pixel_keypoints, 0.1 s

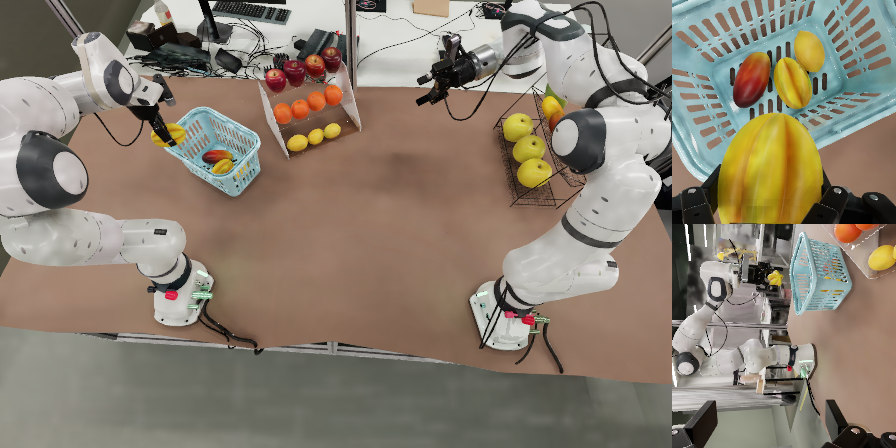R 246 -394 982, -91 42 6, 19 29 94, 89. L -556 -291 1087, 11 43 90, 53 74 -42, 75. Camera 1112, 1 -44 -90

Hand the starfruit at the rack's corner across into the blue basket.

R620279496584286492582324501 L311332501336379510332362494
